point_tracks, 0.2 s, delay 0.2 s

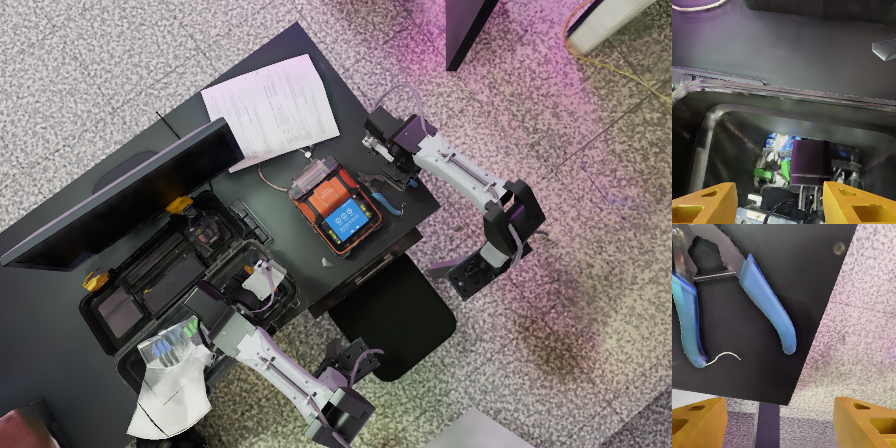R 161 -122 1341, 9 17 98, 62 -78 7, 46. L -165 118 1256, 18 -40 90, 79 60 11, 38. Camera 1429, 0 -11 -99
0: (408.2, 155.6, 1.223)
1: (397.8, 181.6, 1.338)
2: (415.6, 159.2, 1.343)
10: (240.6, 309.2, 1.148)
11: (269.5, 287.3, 1.260)
12: (247.8, 271.3, 1.253)

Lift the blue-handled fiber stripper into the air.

0: (396.9, 156.1, 1.255)
1: (390.9, 183.3, 1.369)
2: (407.0, 160.9, 1.374)
10: (244.8, 313.0, 1.119)
11: (271.3, 284.6, 1.228)
12: (247.5, 271.2, 1.219)
